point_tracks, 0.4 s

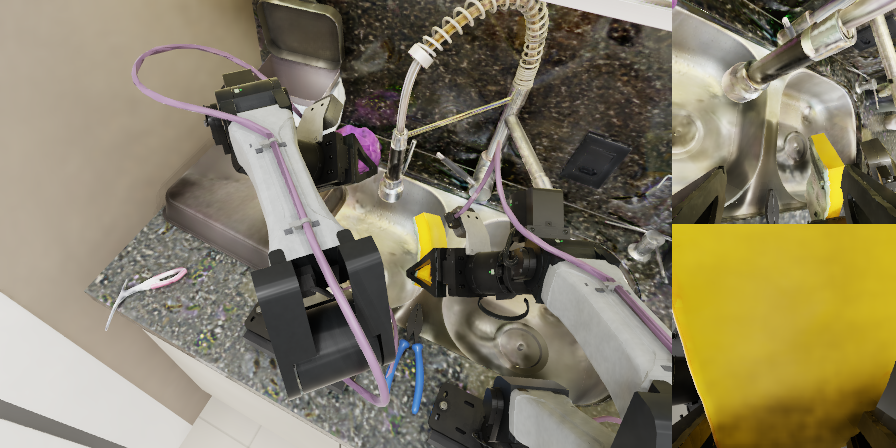R 143 77 671, -62 10 78, 79 9 61, 60. L 26 -75 643, 70 7 71, 71 -13 -69, 60. Camera 876, 0 -57 -82
0: (498.7, 272.4, 0.578)
1: (410.7, 273.2, 0.647)
2: (444.4, 274.1, 0.696)
10: (291.1, 160.0, 0.558)
11: (374.3, 167.9, 0.616)
12: (334.6, 179.3, 0.671)

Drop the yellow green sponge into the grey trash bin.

0: (480.0, 257.7, 0.576)
1: (400.3, 255.2, 0.652)
2: (416.6, 258.5, 0.678)
10: (304.1, 179.6, 0.551)
11: (388.1, 195.7, 0.604)
12: (347.1, 202.6, 0.661)
